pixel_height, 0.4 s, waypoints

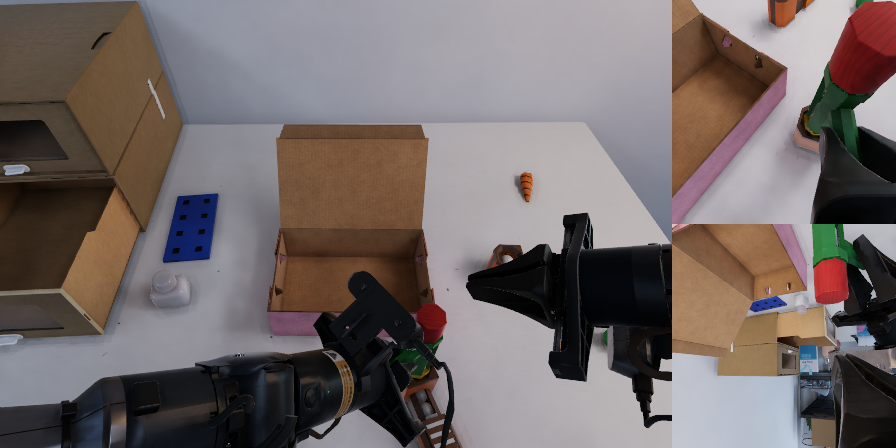R 129 312 191, -75 56 34, -40 2 -92, 0. L 64 444 177, 57 71 41, 58 0 -81, 17. Camera 575, -1 76 65, 100 1 0

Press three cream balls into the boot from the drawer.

R519287285535481481500 L398355155498499501485
